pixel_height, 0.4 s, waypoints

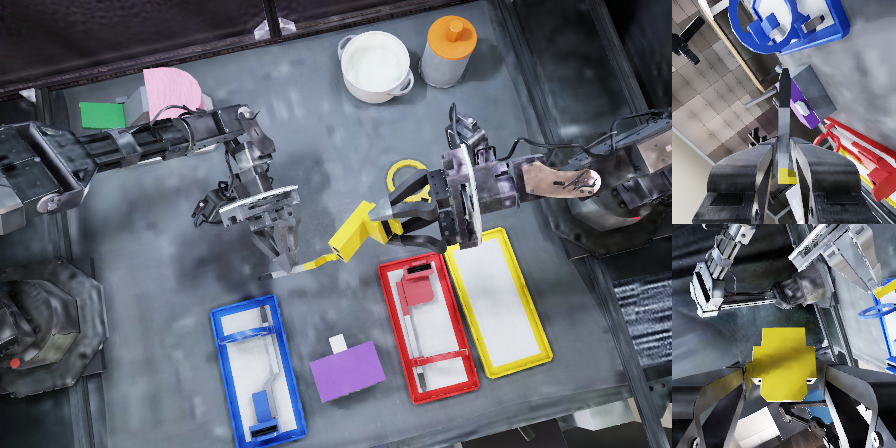R 51 598 151, -96 24 -16, 28 91 -31, 44. L -71 774 134, 32 29 -90, 45 79 41, 8. Camera 887, 0 97 24, 100 1 0

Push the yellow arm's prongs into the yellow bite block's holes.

R431197194540529499456 L329264120449466510492
